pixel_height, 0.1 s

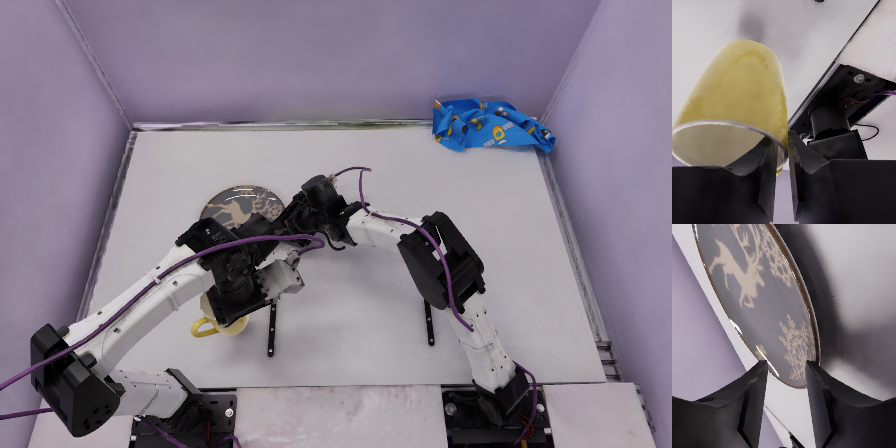R -146 939 554, -68 64 36, 54 77 -33, 33. L -205 823 298, 1 100 -2, 44 -2 -90, 7. Camera 980, -1 85 52, 100 1 0

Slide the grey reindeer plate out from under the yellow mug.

R280224066507498505501 L229318158500500500493
